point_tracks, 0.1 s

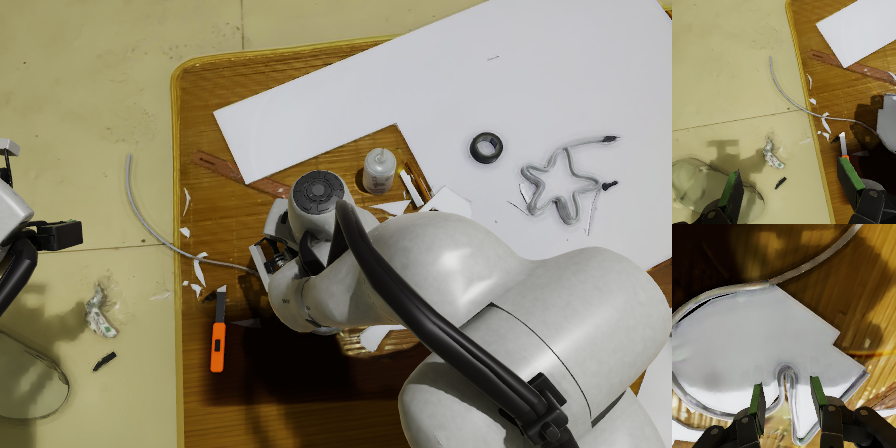R -23 74 1104, 0 34 94, -49 -82 30, 46. L -378 7 758, -3 -12 99, 100 -3 3, 88. Camera 1098, 0 -34 -94
0: (322.1, 244.2, 0.991)
1: (332.3, 279.4, 1.094)
2: (315.1, 249.3, 1.114)
10: (-14.7, 243.9, 0.639)
11: (80.4, 228.4, 0.759)
12: (-5.4, 231.3, 0.757)

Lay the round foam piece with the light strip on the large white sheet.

0: (322.2, 245.2, 0.996)
1: (332.2, 280.0, 1.099)
2: (315.3, 250.2, 1.119)
